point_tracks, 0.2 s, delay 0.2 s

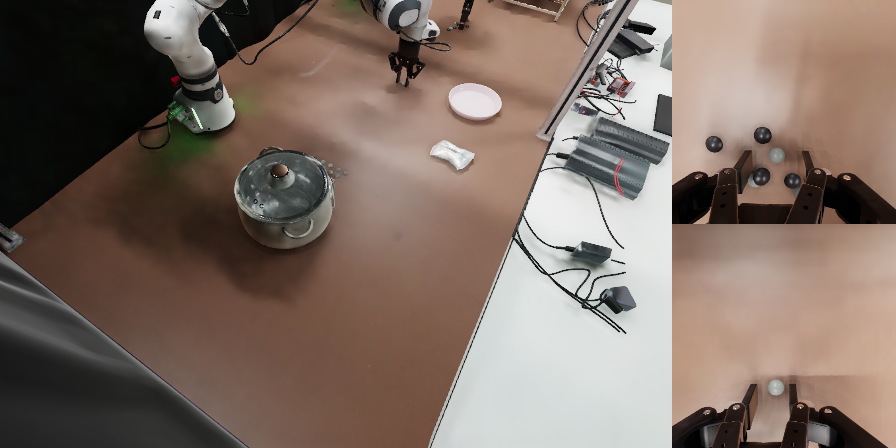R 249 -534 1346, -1 55 83, 83 47 -30, 34. L 548 -867 1565, -1 55 84, -34 78 -52, 53. Camera 855, 0 -54 -84
0: (408.6, 50.2, 1.246)
1: (396.4, 78.3, 1.354)
2: (409.2, 83.4, 1.338)
10: (471.3, -6.0, 1.465)
11: (461.1, 28.2, 1.546)
12: (463.7, 19.8, 1.584)

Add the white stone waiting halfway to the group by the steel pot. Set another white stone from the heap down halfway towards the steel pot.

0: (409.1, 50.9, 1.249)
1: (397.2, 78.8, 1.358)
2: (409.9, 83.8, 1.342)
10: (471.7, -5.4, 1.466)
11: (461.4, 28.7, 1.548)
12: (464.1, 20.3, 1.585)
